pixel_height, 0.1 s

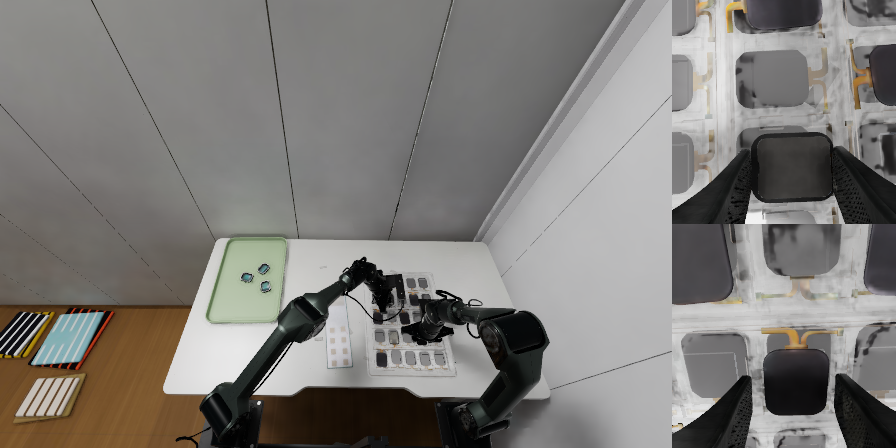R 305 957 312, 0 100 -1, 100 0 -3, 46. L 211 955 454, 50 87 -1, -2 0 -100, 42. Camera 977, 1 76 65, 100 -1 0

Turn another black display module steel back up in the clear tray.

R422338020500500500501 L389299022500500500489
